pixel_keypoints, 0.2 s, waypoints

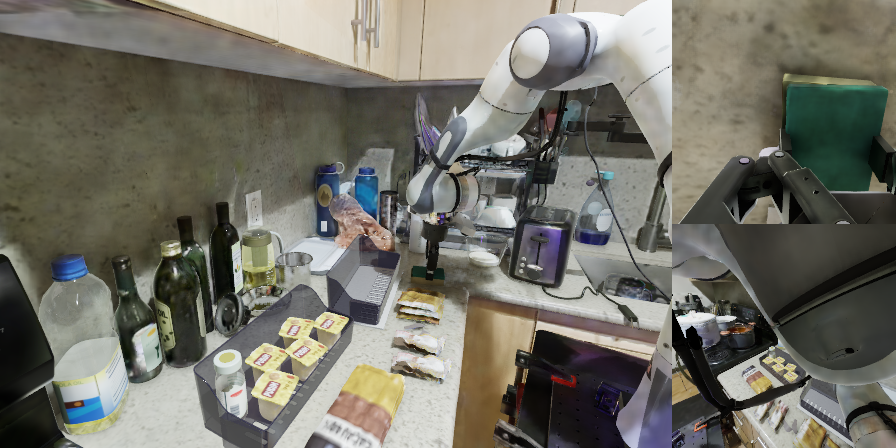R 279 146 1061, -3 94 33, -21 32 -92, 56. Camera 487, 1 -95 -31

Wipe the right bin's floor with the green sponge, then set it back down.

R595519506592570486592578521
